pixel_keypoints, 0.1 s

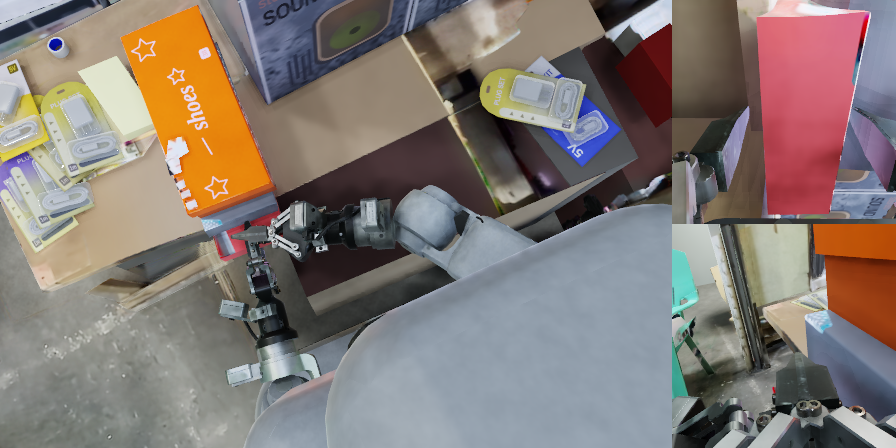R -156 20 986, -98 9 18, -5 -98 19, 0. L -142 11 1059, -26 -95 19, 0 -20 -98, 67. Camera 1060, 0 -20 -98

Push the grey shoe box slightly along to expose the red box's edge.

R472503506397522506397504506 L431613500412502506418515494
